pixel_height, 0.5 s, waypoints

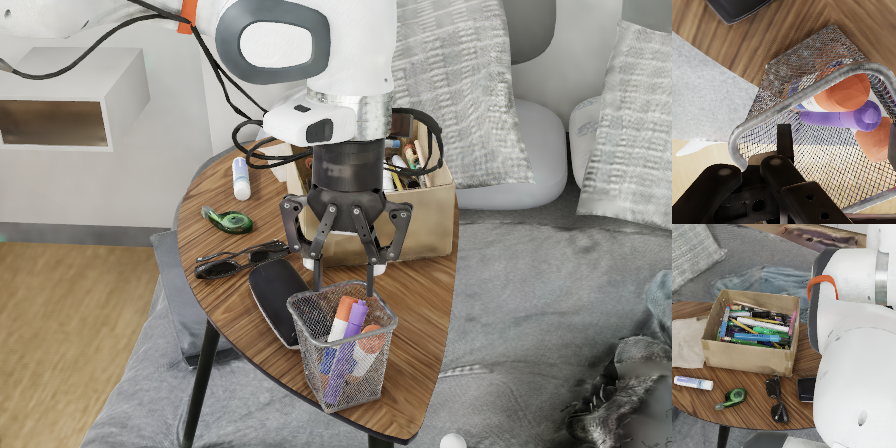R 5 693 1022, -4 98 -20, 99 1 -16, 54. Camera 820, 0 52 86, 100 1 0

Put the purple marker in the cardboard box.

R345291124496503499501
